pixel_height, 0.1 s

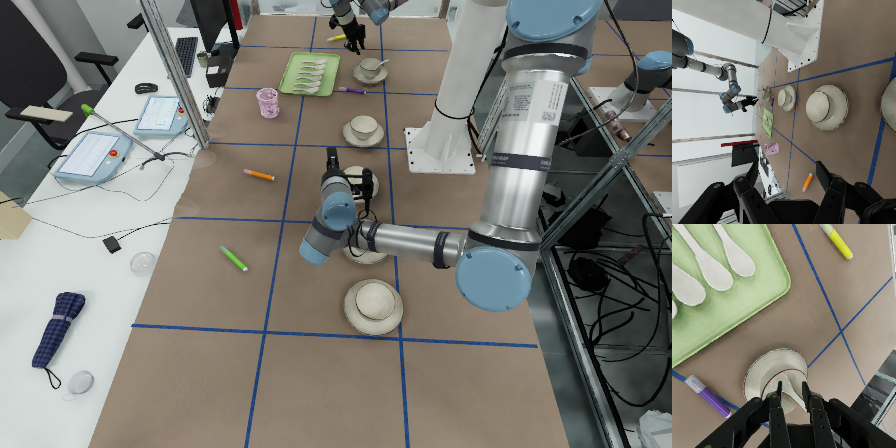R 118 885 1655, 40 90 18, 61 -41 68, 34. L -13 745 727, -7 45 89, 4 89 -45, 87. Camera 1016, 0 82 57, 100 0 0

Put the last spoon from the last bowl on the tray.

R376051137473449478499 L332167270500500500501
